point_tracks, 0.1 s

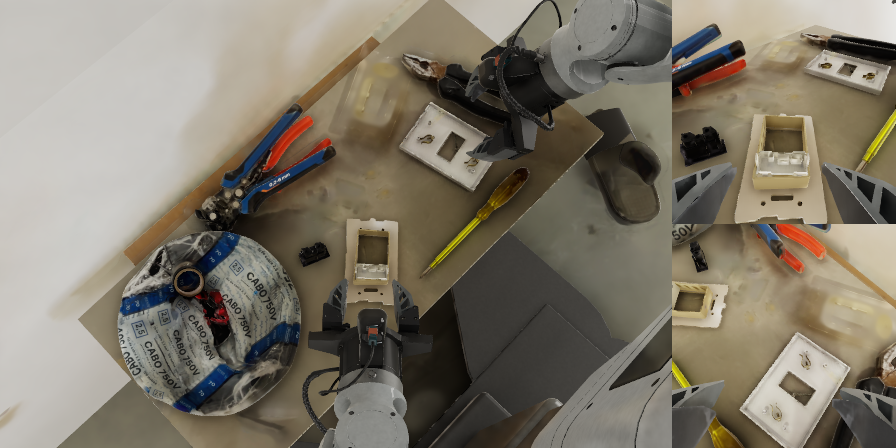R 182 -131 1079, -50 27 82, 0 -95 32, 78. L 44 84 1084, 4 -66 75, 100 3 -2, 57. Camera 1113, 0 -31 -95
0: (542.8, 84.3, 0.981)
1: (479.2, 157.7, 1.064)
2: (475.0, 88.3, 1.095)
10: (369.7, 361.1, 0.994)
11: (399.8, 289.6, 1.083)
12: (340.6, 287.5, 1.085)

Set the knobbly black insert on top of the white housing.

0: (542.8, 84.2, 0.981)
1: (479.2, 157.7, 1.063)
2: (475.0, 88.1, 1.095)
10: (372.0, 365.4, 0.989)
11: (402.2, 293.3, 1.078)
12: (342.9, 291.1, 1.080)
